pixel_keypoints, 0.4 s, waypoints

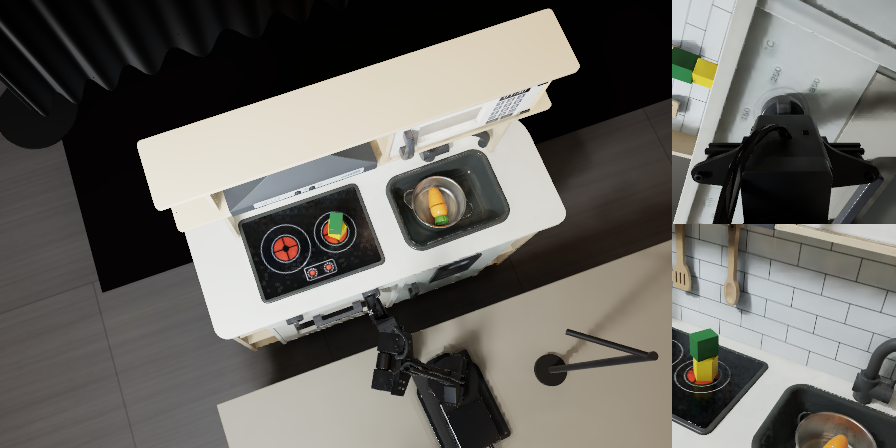R 82 172 1431, -34 -87 36, 40 21 89, 11. Camera 1425, 0 -26 -97

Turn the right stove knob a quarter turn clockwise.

R557693501540614505535620496
